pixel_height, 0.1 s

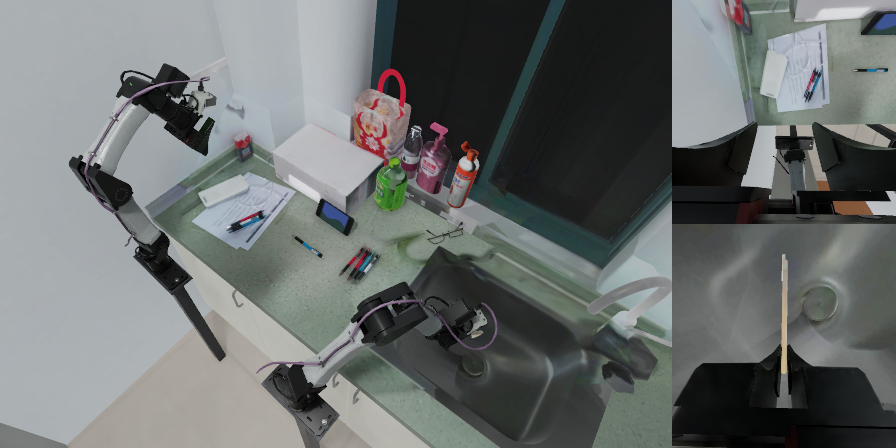R 355 1215 482, 54 82 21, 35 1 -94, 7. L -420 804 925, 31 87 39, 76 3 -65, 87. Camera 1312, 0 79 61, 100 0 0

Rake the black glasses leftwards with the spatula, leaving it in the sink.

R444349059497505505493 L196144507500500500501
